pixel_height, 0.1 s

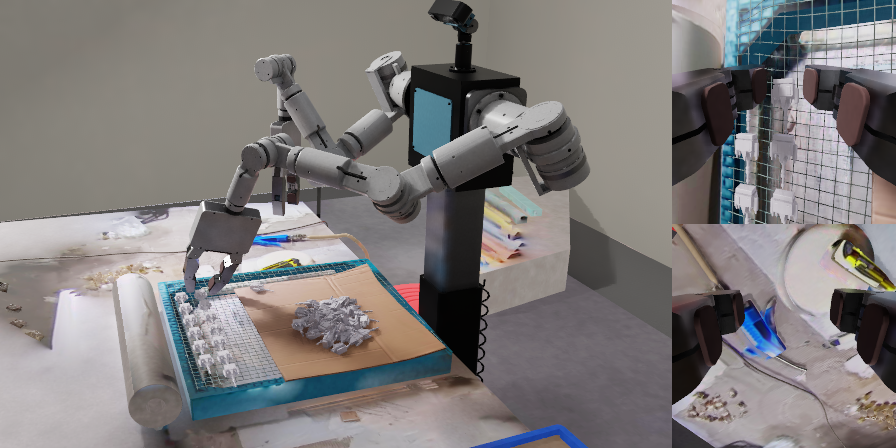R -159 765 2258, -2 100 -1, -36 -2 -93, 101. L -361 843 1817, -39 88 29, 90 30 32, 50. Camera 928, 0 34 94, 100 0 0

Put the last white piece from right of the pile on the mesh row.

R286207164500500500500 L201283098500500500499
